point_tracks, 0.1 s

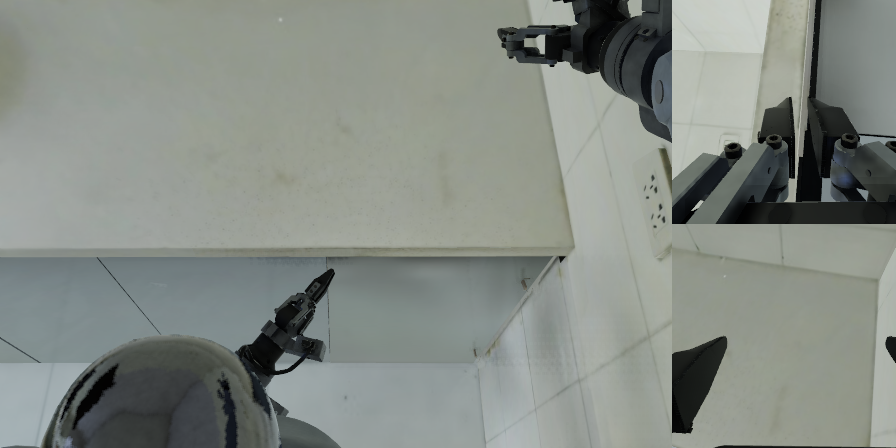R 240 -237 743, -22 -43 88, 97 -21 14, 98. L -11 86 1047, 63 -74 24, 11 39 91, 13. Camera 1327, 0 -46 -89
0: (596.2, 42.8, 0.638)
1: (491.1, 33.3, 0.735)
2: (583.1, 16.7, 0.751)
10: (282.5, 331.2, 1.018)
11: (330.4, 278.4, 1.062)
12: (328.1, 272.3, 1.032)

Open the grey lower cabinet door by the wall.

10: (285.5, 330.2, 1.022)
11: (333.0, 277.4, 1.064)
12: (331.1, 271.8, 1.035)
